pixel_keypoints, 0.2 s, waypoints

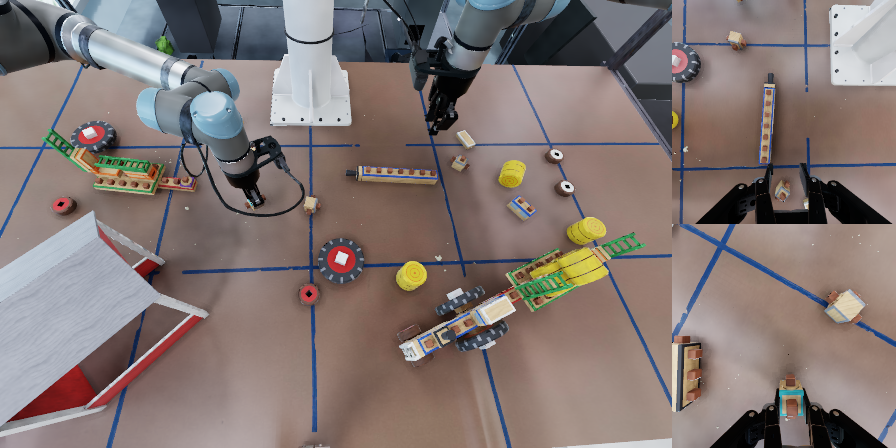R -220 -62 754, -5 42 90, 53 78 -34, 32. L 247 -256 718, -5 43 90, -4 -90 43, 45. Camera 700, 5 -42 -90

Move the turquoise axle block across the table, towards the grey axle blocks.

R409430511416459507423476512 L615291500593340498597365502
